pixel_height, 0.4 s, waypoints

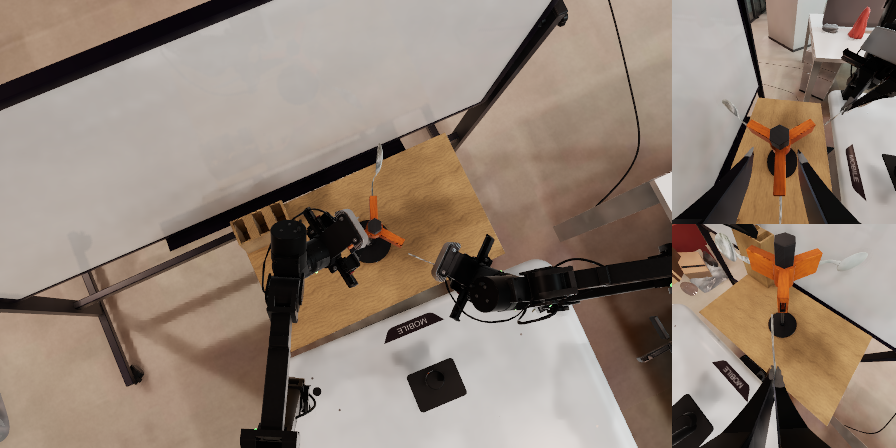R 215 1305 123, -61 73 32, 43 -3 90, 3. L 45 1257 188, 73 51 45, 53 -1 -85, 49. Camera 1473, 0 99 16, 100 0 0

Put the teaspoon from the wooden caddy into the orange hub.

R442265157494511495497 L359233216499501500501
